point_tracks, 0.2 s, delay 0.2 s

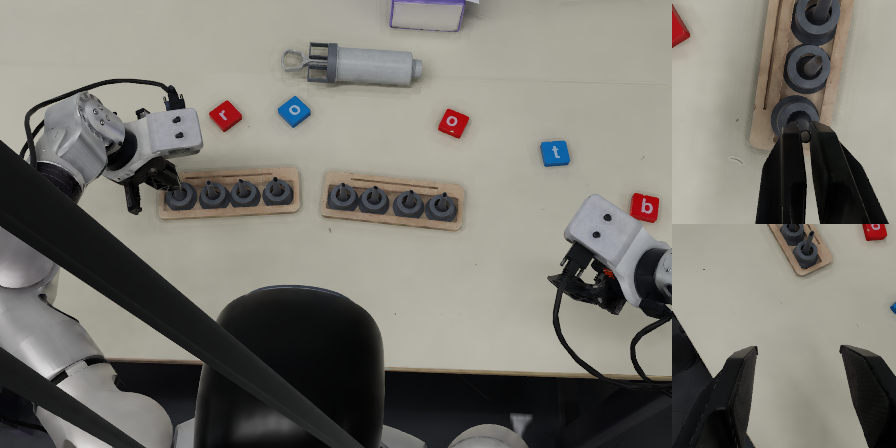R 241 37 860, -47 -8 88, 57 -79 23, 49. L -195 -51 1005, 41 29 86, 21 89 -40, 6. Camera 955, 0 -40 -91
0: (665.5, 275.7, 0.755)
1: (553.1, 286.5, 0.852)
2: (586.6, 233.0, 0.868)
10: (109.4, 143.6, 0.901)
11: (175.1, 190.6, 0.999)
12: (172.3, 172.1, 1.010)

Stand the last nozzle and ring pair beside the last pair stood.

0: (665.5, 275.7, 0.755)
1: (552.7, 287.1, 0.852)
2: (586.8, 232.7, 0.868)
10: (111.4, 148.6, 0.907)
11: (176.7, 193.4, 1.006)
12: (174.6, 179.1, 1.014)
